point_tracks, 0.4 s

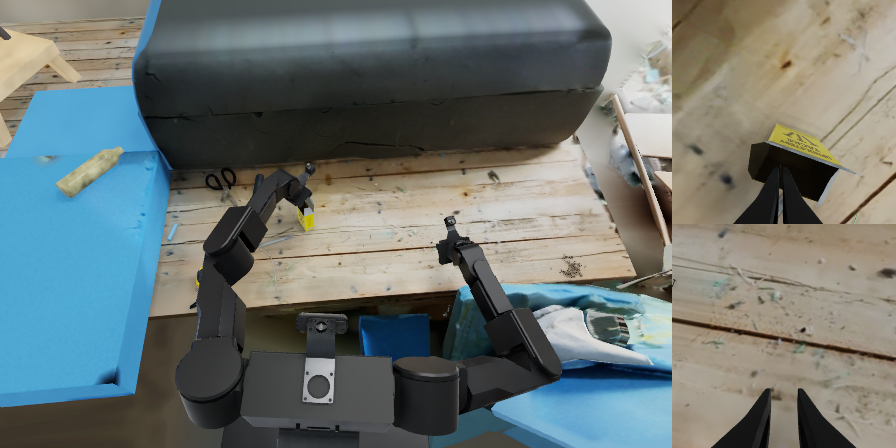R 338 71 1312, -17 -10 98, 97 -22 14, 17. L -116 -80 1418, 24 30 92, 77 53 -37, 2. Camera 1265, 0 -55 -83
0: (460.0, 252.5, 1.195)
1: (437.1, 247.6, 1.310)
2: (447.9, 245.0, 1.315)
10: (290.4, 187.5, 1.307)
11: (304.7, 202.5, 1.414)
12: (299.9, 199.2, 1.422)

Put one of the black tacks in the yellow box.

0: (459.3, 252.9, 1.195)
1: (436.4, 248.0, 1.310)
2: (447.4, 245.3, 1.316)
10: (291.1, 191.5, 1.319)
11: (304.8, 205.8, 1.427)
12: (300.5, 202.8, 1.434)
